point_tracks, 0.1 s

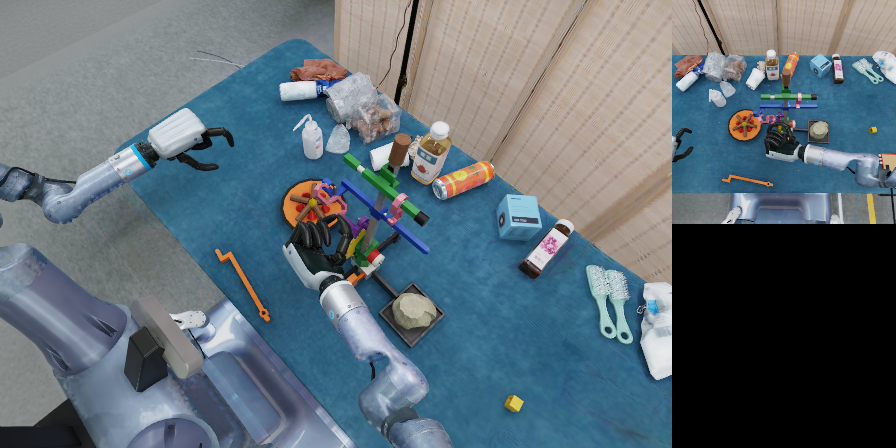R 3 -16 688, 48 -82 31, -66 -10 75, 9, tips -6 98 108, -20 112 139, -24 79 88, -41 80 80, -57 82 66. L -248 -150 841, 66 36 66, 63 -75 -23, 52, tips 2 91 130, 19 133 151, 19 78 80, 37 82 73, 54 83 64. Camera 850, 0 -46 -89
0: (303.8, 273.1, 0.650)
1: (343.3, 215.9, 0.677)
2: (332.3, 214.5, 0.699)
3: (-0.006, 0.098, 0.108)
4: (-0.020, 0.112, 0.139)
5: (-0.024, 0.079, 0.088)
6: (-0.041, 0.080, 0.080)
7: (-0.057, 0.082, 0.066)
10: (170.0, 126.4, 0.762)
11: (231.4, 142.1, 0.833)
12: (212.9, 168.0, 0.849)
13: (0.002, 0.091, 0.130)
14: (0.019, 0.133, 0.151)
15: (0.019, 0.078, 0.080)
16: (0.037, 0.082, 0.073)
17: (0.054, 0.083, 0.064)

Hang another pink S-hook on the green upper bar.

0: (300.4, 268.0, 0.642)
1: (343.7, 213.5, 0.671)
2: (335.5, 211.0, 0.684)
3: (-0.006, 0.098, 0.109)
4: (-0.021, 0.112, 0.139)
6: (-0.041, 0.080, 0.079)
7: (-0.057, 0.083, 0.066)
10: (170.1, 127.9, 0.764)
11: (230.9, 144.1, 0.836)
12: (212.8, 169.1, 0.851)
